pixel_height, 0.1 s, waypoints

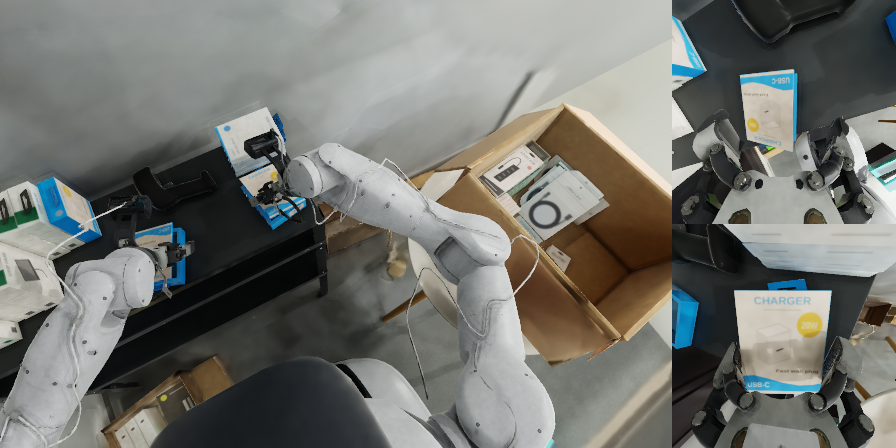R -150 825 392, -52 83 22, 74 31 60, 115. L -370 775 237, -15 85 50, 99 10 13, 119. Camera 862, 0 94 35, 100 0 0

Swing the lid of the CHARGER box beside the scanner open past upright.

R272192038501500500505 L162249084499501514459
